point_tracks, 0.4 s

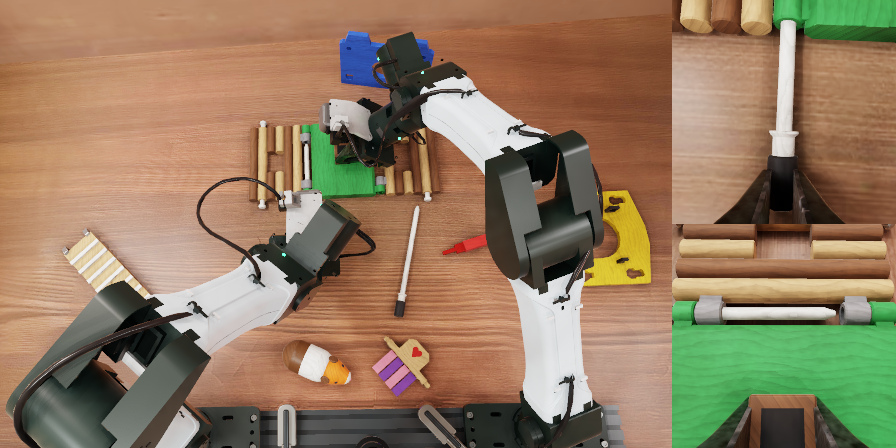R 11 -122 836, -64 27 72, -4 -94 33, 26. L -46 30 806, 0 -20 98, 100 -5 -1, 13. Camera 786, -4 -33 -94
0: (393.4, 122.7, 0.750)
1: (343.0, 164.5, 0.829)
2: (341.8, 140.4, 0.844)
10: (303.3, 262.4, 0.688)
11: (318.4, 242.0, 0.805)
12: (298.2, 242.9, 0.806)

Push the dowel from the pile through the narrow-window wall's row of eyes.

0: (393.5, 122.7, 0.750)
1: (342.8, 157.7, 0.833)
2: (342.3, 147.2, 0.840)
10: (302.8, 249.5, 0.694)
11: (314.1, 231.2, 0.811)
12: (302.0, 231.8, 0.812)
